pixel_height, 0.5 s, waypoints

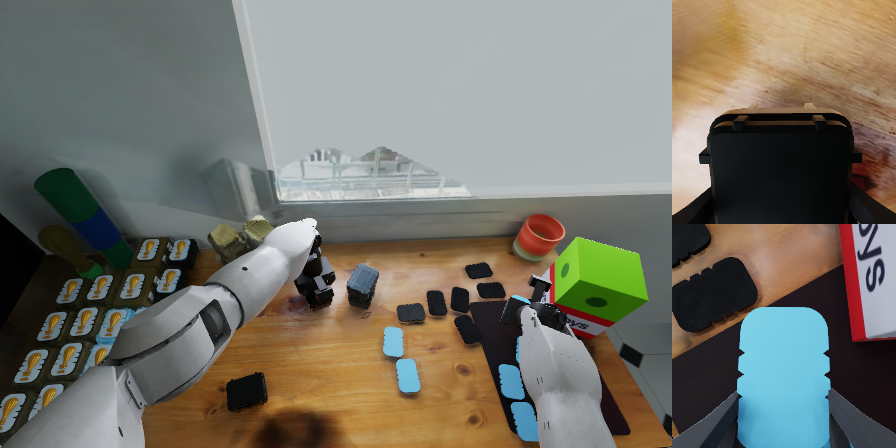R 481 835 392, 25 84 47, 89 -1 -46, 49. L -63 852 474, 7 98 -19, -92 -1 -40, 62. Base. Camera 901, -1 76 65, 100 1 0

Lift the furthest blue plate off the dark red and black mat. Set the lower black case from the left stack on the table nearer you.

R517316063500500501459 L317290053500498498460 B500500500
